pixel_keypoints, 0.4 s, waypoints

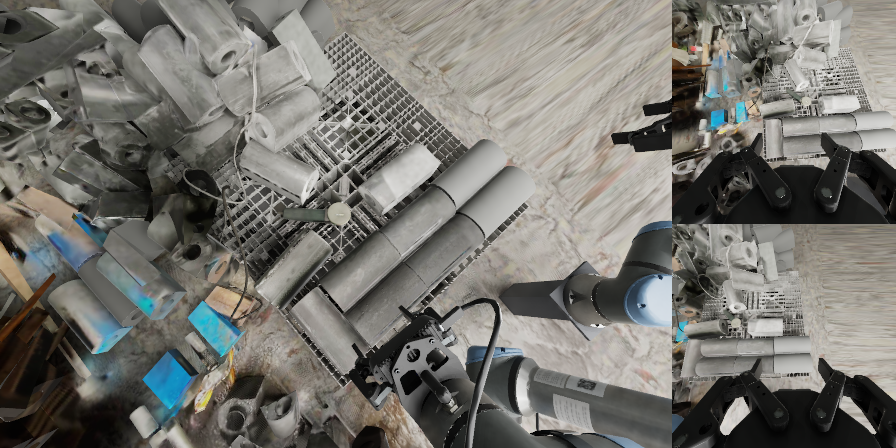R 547 -186 601, -31 -15 94, 77 -61 16, 87. L 68 165 505, -31 -19 93, 80 -59 15, 88. Camera 1204, 1 -22 -97

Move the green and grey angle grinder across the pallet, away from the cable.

R857325496
